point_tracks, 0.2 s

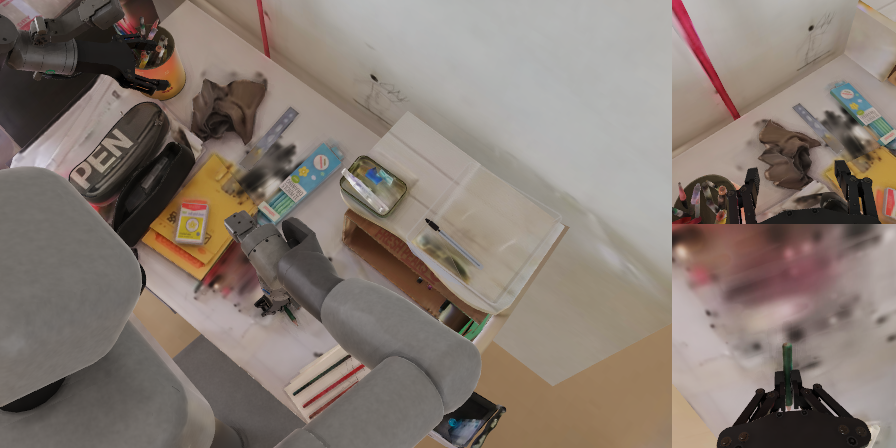R -92 140 1220, -1 37 93, 80 -55 23, 6. L -297 -262 1156, 76 -4 65, 33 88 -33, 72. Camera 1218, 0 -37 -93
0: (278.4, 284.6, 1.109)
1: (276.8, 308.9, 1.218)
2: (289.0, 300.3, 1.223)
10: (83.4, 56.5, 1.078)
11: (162.8, 87.9, 1.141)
12: (148.9, 42.6, 1.172)

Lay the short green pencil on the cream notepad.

0: (278.2, 279.4, 1.088)
1: (278.6, 303.0, 1.198)
2: (288.2, 296.2, 1.202)
